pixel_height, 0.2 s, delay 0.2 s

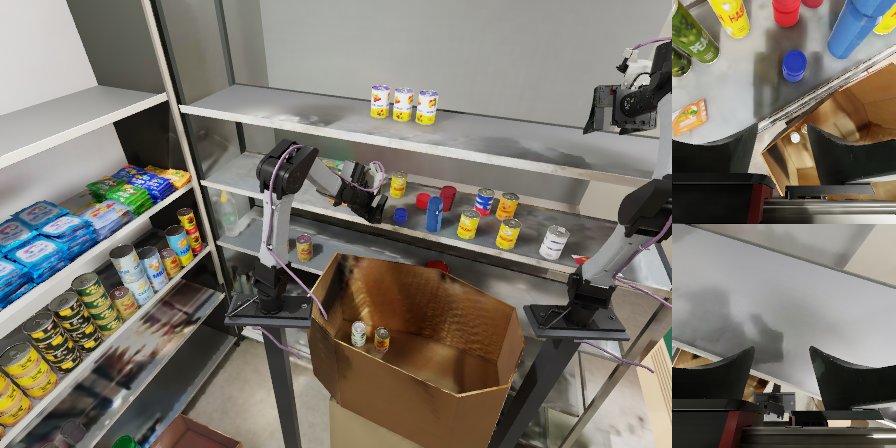R 683 363 891, 5 55 84, 100 0 -6, 87. L 120 718 1021, 65 58 50, 60 2 -80, 78. Camera 779, 0 60 80, 100 0 0

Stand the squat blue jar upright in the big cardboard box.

R605129416500500500500 L383214058498509498499
